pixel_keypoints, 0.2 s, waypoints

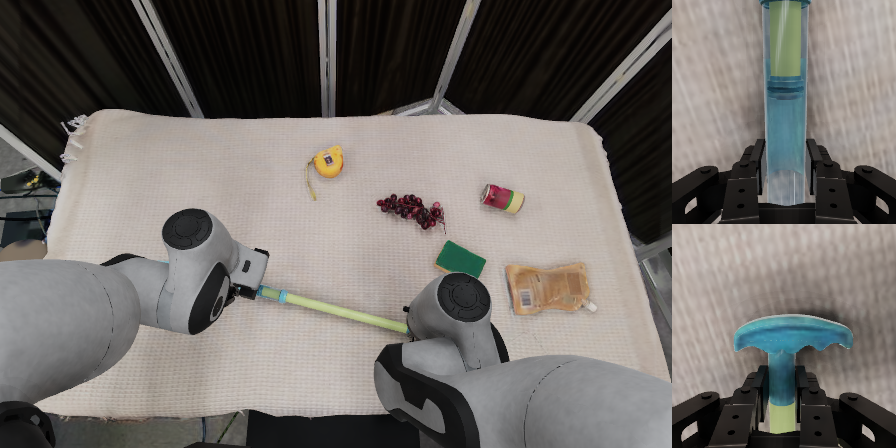R 166 223 810, -1 39 92, -25 89 -38, 18. L -215 131 846, -2 38 92, -25 89 -37, 26. Camera 867, 1 -39 -92

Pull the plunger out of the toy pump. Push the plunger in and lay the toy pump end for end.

R568637488559644486557659494 L388568478401598486405584475
